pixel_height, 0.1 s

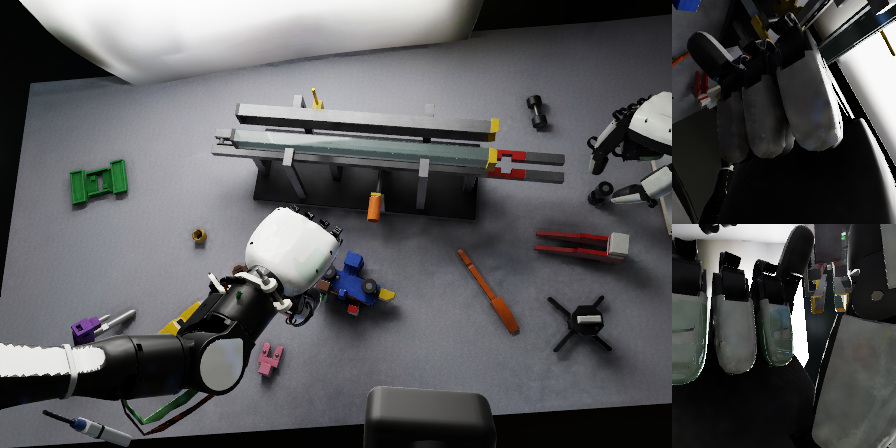R 300 795 291, -82 34 -46, 49 0 -87, 32, tips 48 102 69, 50 46 74, 23 76 8, 36 74 -7, 49 74 -22. L -102 746 149, 50 85 -16, 40 -7 91, 22, tips 27 -103 63, 26 -55 66, 13 -81 3, 28 -79 -10, 44 -78 -23. Camera 852, -10 95 29, 99 11 0

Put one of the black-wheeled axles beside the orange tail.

R602188040499499499506t500499500i500501500 L320280106500500500505t500501500i500500500r500500500
